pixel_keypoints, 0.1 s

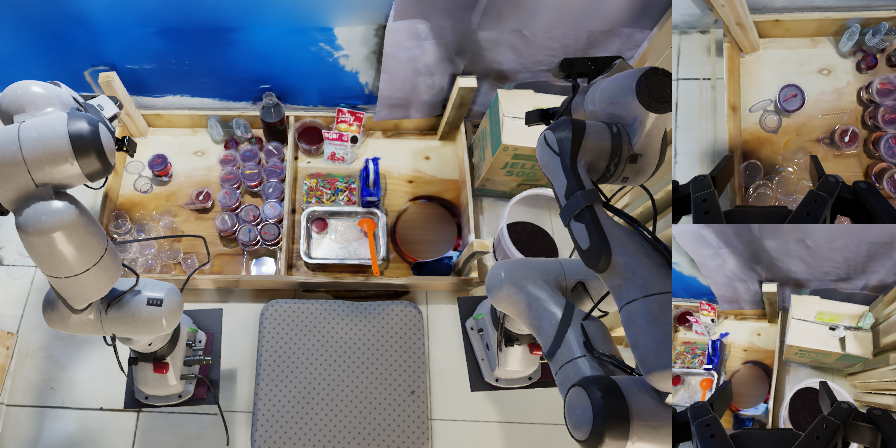R 456 -220 1071, -2 -8 100, 100 -4 1, 88. L -607 -196 1405, 2 22 98, 100 4 -2, 78. Camera 1489, -1 -40 -92

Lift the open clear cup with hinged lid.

L267369541302397536270394537
